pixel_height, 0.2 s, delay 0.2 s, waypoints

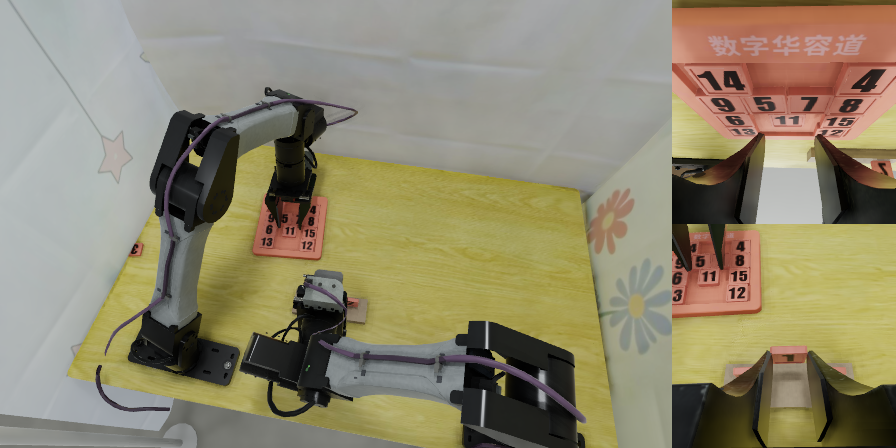R -14 696 254, 15 26 95, 99 -2 -15, 29. L -99 746 430, -4 96 -27, 99 1 -11, 41. Camera 781, 0 87 49, 100 0 0

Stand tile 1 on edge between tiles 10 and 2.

R327296069499501499490 L290221035501501501499
